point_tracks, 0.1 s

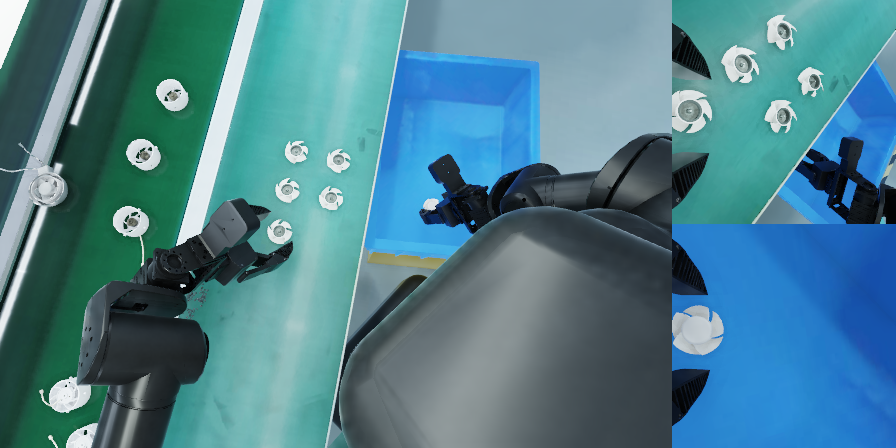R 247 -45 1054, -20 -7 98, 81 -57 12, 61. L -103 12 727, 51 -24 82, 59 80 -13, 62. Camera 766, 0 -22 -98
0: (457.9, 207.3, 0.936)
1: (422.1, 215.2, 1.049)
2: (447.6, 196.8, 1.059)
10: (225.4, 251.9, 0.628)
11: (289.6, 250.2, 0.722)
12: (262.6, 212.2, 0.732)

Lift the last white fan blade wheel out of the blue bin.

0: (456.9, 207.5, 0.942)
1: (421.4, 215.4, 1.055)
2: (446.6, 197.2, 1.065)
10: (223.7, 264.1, 0.604)
11: (289.4, 255.8, 0.699)
12: (260.9, 215.9, 0.703)
